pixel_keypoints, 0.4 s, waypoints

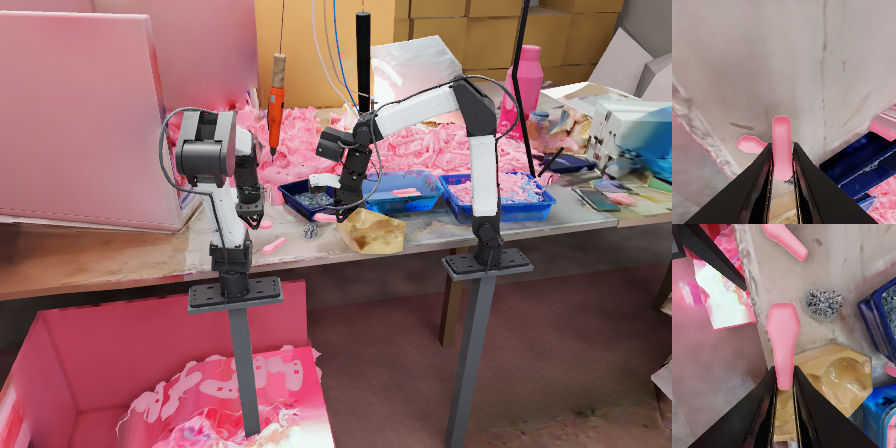R 11 -21 1295, -25 81 52, -4 -55 83, 19. L -213 -5 1328, 2 72 70, -5 -70 72, 22. Camera 727, 0 -87 -50

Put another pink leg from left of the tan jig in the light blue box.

R558386535546450539542445524 L446448499453500488452507500
